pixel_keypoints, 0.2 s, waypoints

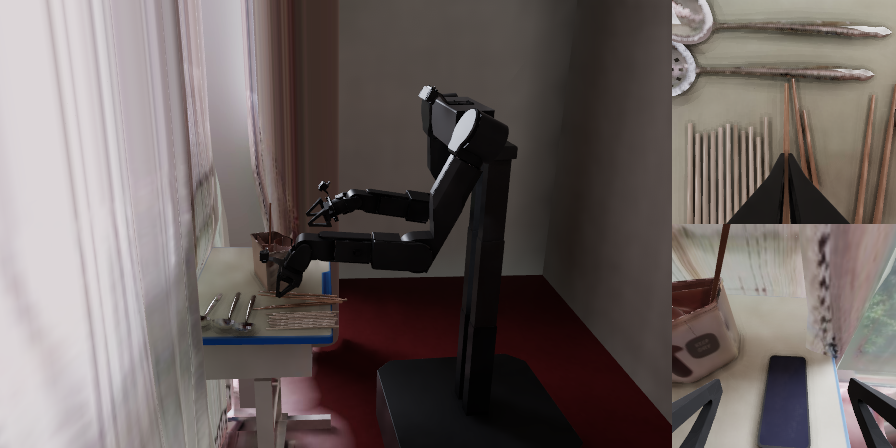R -90 -20 2141, -92 40 4, -11 -35 93, 99. L -166 204 1784, -46 83 30, -1 -35 94, 3. Camera 861, 0 -94 -34

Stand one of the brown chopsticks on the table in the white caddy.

R506470499476498502473483497 L463553498444601496445604500
